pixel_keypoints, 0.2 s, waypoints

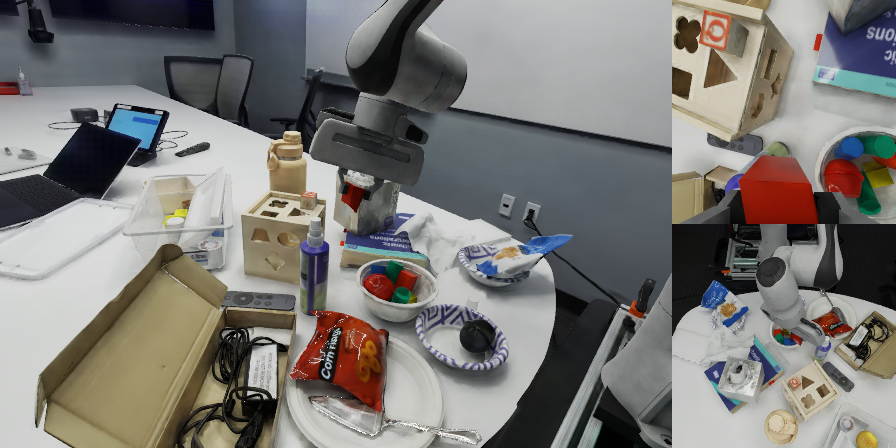R 37 -60 674, -29 92 28, 95 23 21, 32. Camera 459, 6 -89 -44

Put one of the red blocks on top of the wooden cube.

R517343509488435520510442523
